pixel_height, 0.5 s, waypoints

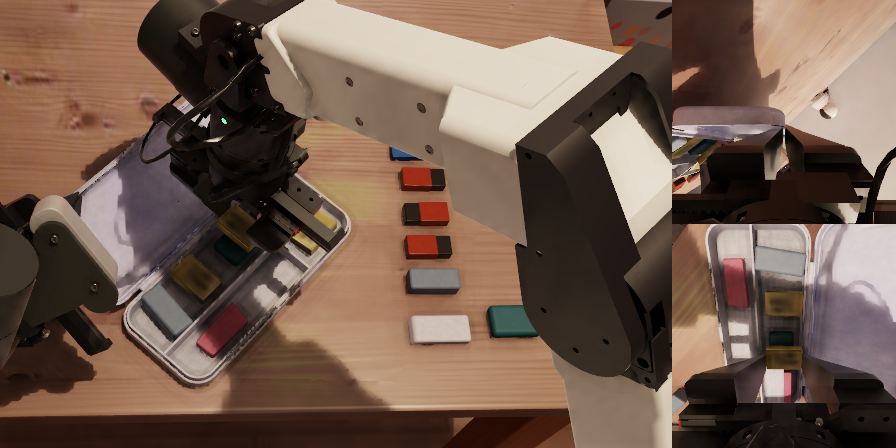R 18 661 341, 1 100 1, -78 0 63, 37. L -114 623 327, 23 46 86, -60 -63 49, 2. Camera 696, 13 88 46, 99 -15 0

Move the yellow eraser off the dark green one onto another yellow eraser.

R243210061500500500491 L068205074500500500498
